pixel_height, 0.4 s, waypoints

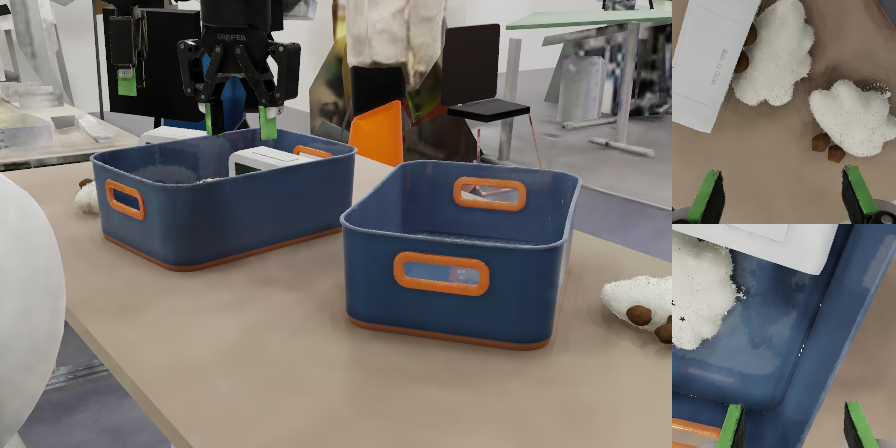R -101 190 937, 2 100 -3, 89 -3 -46, 59. L -275 184 1188, 0 100 0, 8 0 -100, 71. Camera 327, 0 30 95, 100 -1 0

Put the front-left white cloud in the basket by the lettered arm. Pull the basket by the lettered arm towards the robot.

R309156130500488496482 L129119110500446499501
